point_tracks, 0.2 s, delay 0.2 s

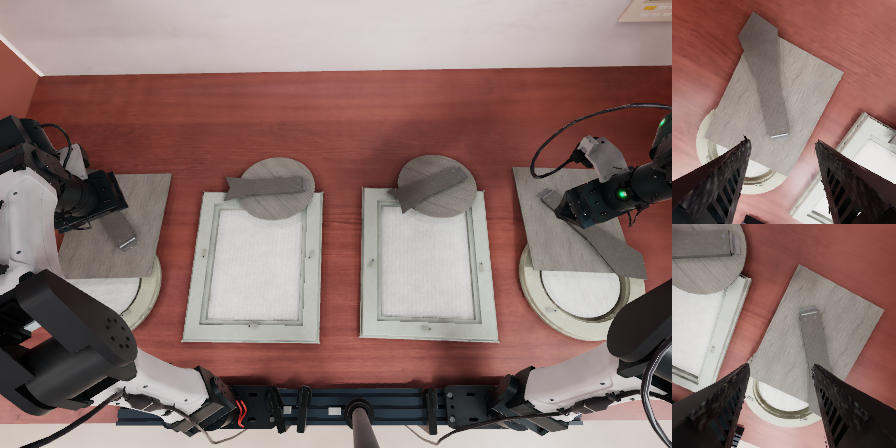R 435 -33 709, -12 17 98, 92 -35 18, 67. L -428 -29 719, -16 13 98, 89 -41 20, 66. Camera 795, -2 -34 -94
0: (634.7, 188.7, 0.592)
1: (557.3, 214.1, 0.702)
2: (596.3, 197.8, 0.717)
10: (69.0, 195.1, 0.602)
11: (125.4, 198.8, 0.728)
12: (77.7, 217.7, 0.711)

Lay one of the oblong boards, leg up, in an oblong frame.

0: (634.4, 178.9, 0.634)
1: (562.2, 209.8, 0.739)
2: (593.5, 189.2, 0.761)
10: (67.8, 186.6, 0.642)
11: (118.1, 193.0, 0.769)
12: (74.4, 215.8, 0.746)
